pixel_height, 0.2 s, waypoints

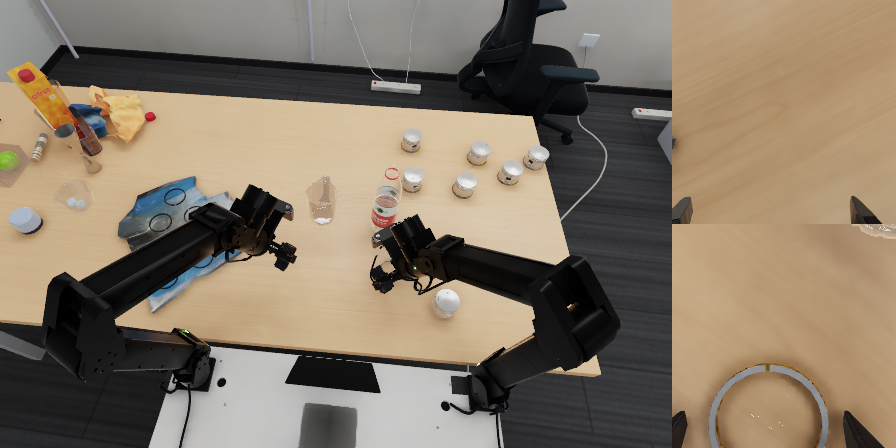R 143 850 412, -23 91 35, 84 0 54, 72. L -139 774 430, 22 91 36, 86 -1 -52, 72. Camera 867, 1 84 54, 100 -1 0

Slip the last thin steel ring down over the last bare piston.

R393270016500500499498 L273248092500500500501
